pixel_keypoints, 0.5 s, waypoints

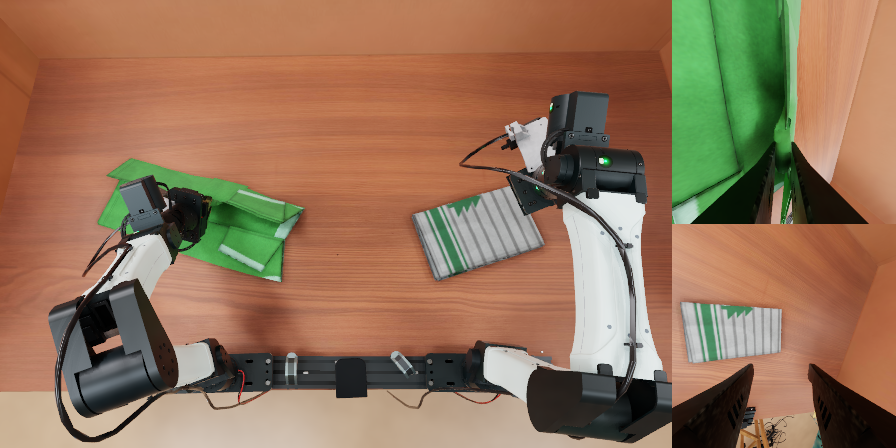R 343 -66 703, 29 -3 96, 87 -40 -28, 58. L -276 -46 895, 19 -37 91, 19 -90 -40, 11. Camera 890, -1 -32 -95

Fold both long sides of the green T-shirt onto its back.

R719434501679457501729425499 L336504479369449472367489488
